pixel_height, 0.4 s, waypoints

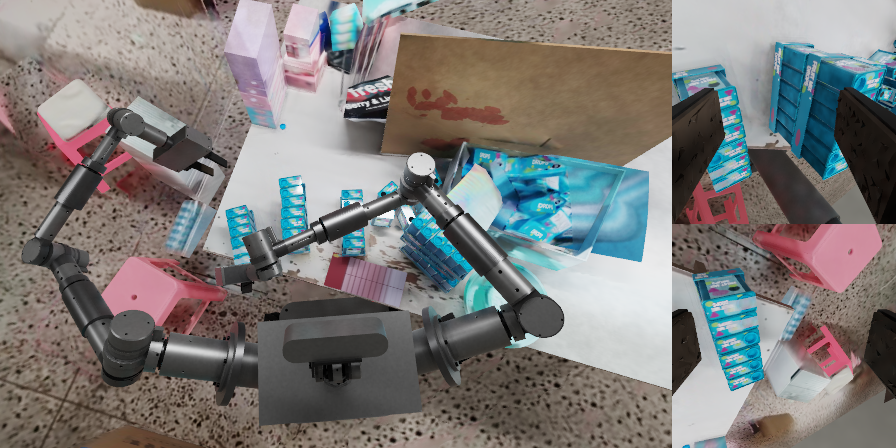R -279 1048 183, -47 87 15, -87 -43 -23, 78. L -369 1050 507, 55 83 -4, 82 -53 20, 52. Camera 1340, 0 96 30, 100 0 0

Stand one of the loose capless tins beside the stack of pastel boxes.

R262239282494527494500 L216168285501499501499
